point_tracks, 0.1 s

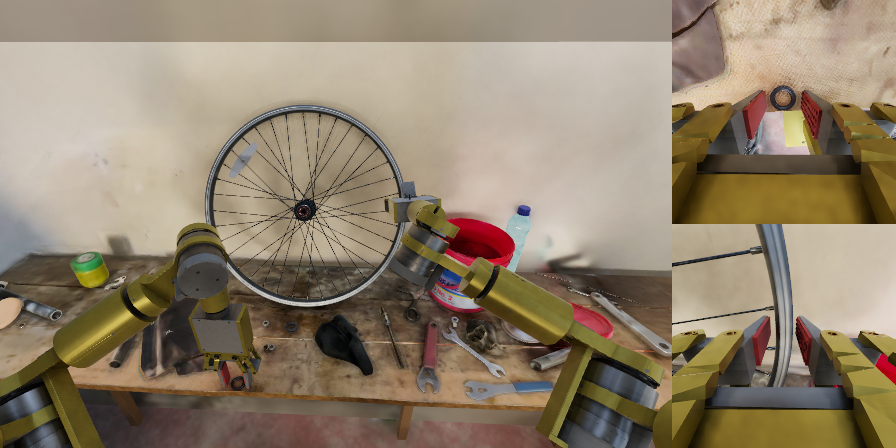R 169 -57 816, 5 -16 99, 99 -9 -7, 29. L -207 324 670, 0 85 52, 100 4 -7, 40. Base. Camera 641, 0 -86 -52
0: (410.5, 206.6, 0.698)
1: (392.5, 202.4, 0.818)
2: (411.8, 200.6, 0.815)
10: (226.5, 341.1, 0.607)
11: (250.9, 380.0, 0.667)
12: (223.2, 377.9, 0.672)
base: (0.000, 0.000, 0.000)

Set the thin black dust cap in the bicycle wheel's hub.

0: (410.5, 206.6, 0.698)
1: (393.6, 202.3, 0.818)
2: (410.7, 200.8, 0.815)
10: (227.0, 341.8, 0.607)
11: (251.3, 380.6, 0.668)
12: (223.7, 378.5, 0.672)
